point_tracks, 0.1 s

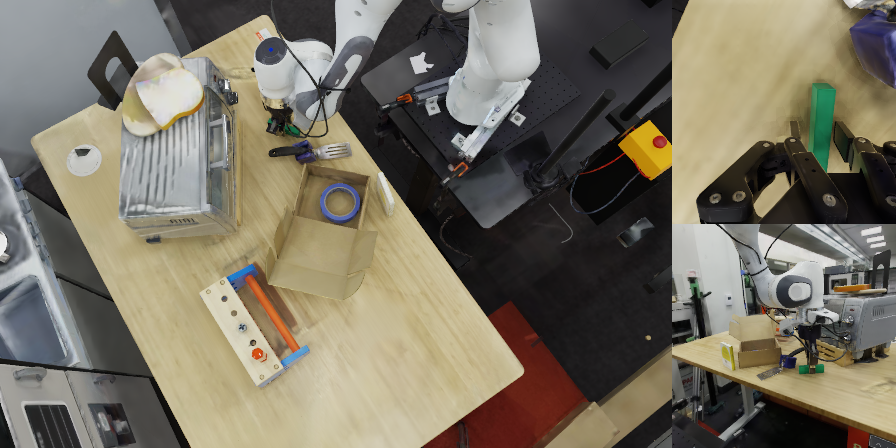R -139 -264 1548, 0 31 95, -39 88 -29, 34. Camera 1414, 0 -31 -95
0: (280.4, 103.4, 1.434)
1: (288.6, 118.0, 1.556)
2: (280.4, 134.5, 1.540)

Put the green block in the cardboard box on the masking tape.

0: (280.4, 103.4, 1.434)
1: (286.1, 123.1, 1.551)
2: (283.0, 129.3, 1.545)
